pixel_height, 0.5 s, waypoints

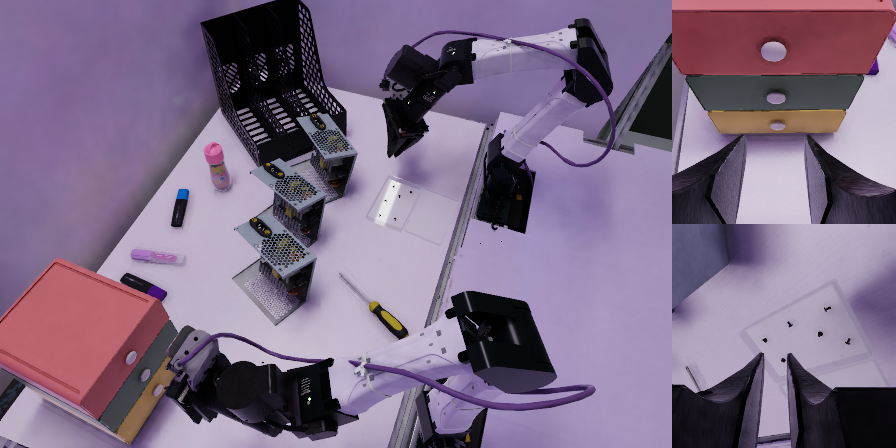R 127 822 837, -47 88 8, 82 40 41, 15. L -239 741 275, -89 18 41, 42 0 91, 38. Camera 942, 0 80 60, 100 0 0

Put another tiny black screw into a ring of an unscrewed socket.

R398173069489534461499 L177377202500499499501
